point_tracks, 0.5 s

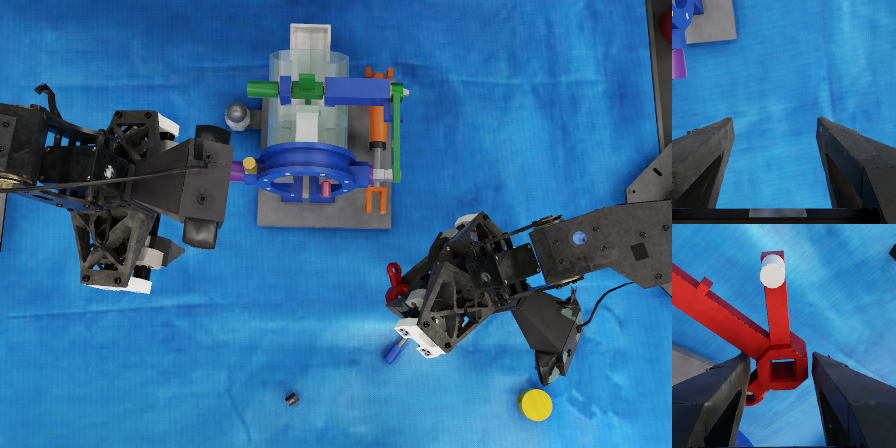R 74 76 704, -51 27 82, -49 68 -54, 29. L -148 0 627, 31 25 92, -11 97 -23, 39. Camera 809, 2 -21 -98
0: (483.3, 271.5, 0.606)
1: (415.0, 278.4, 0.717)
2: (394.9, 312.6, 0.691)
10: (99.6, 186.1, 0.517)
11: (174.8, 254.6, 0.621)
12: (185.1, 194.7, 0.634)

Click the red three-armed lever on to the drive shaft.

0: (532.3, 225.6, 0.638)
1: (429.8, 248.8, 0.716)
2: (423.2, 257.5, 0.701)
10: (99.6, 185.8, 0.517)
11: (174.7, 254.5, 0.620)
12: (185.0, 194.4, 0.634)
